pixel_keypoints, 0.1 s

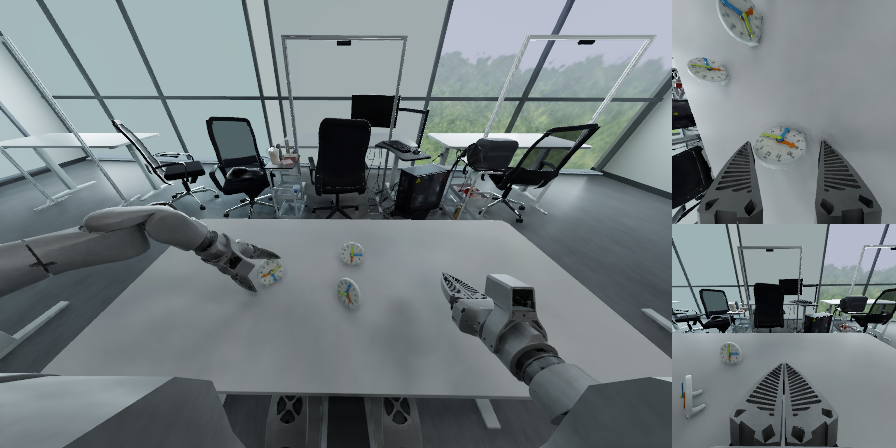R 288 142 509, 1 -24 97, 100 1 0, 0. L -242 168 664, 33 51 80, -53 80 -29, 119. Base. Camera 576, 0 -81 -59

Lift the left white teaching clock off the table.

L407554506419597509443549503 B500500500
